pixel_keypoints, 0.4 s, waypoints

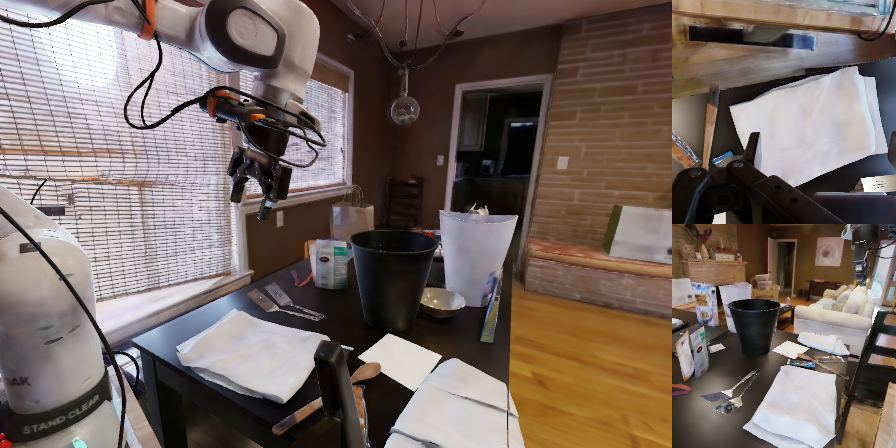R -165 -25 556, -31 93 21, -74 -38 56, 89. Camera 522, 1 -98 -22

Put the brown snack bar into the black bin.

R442422513
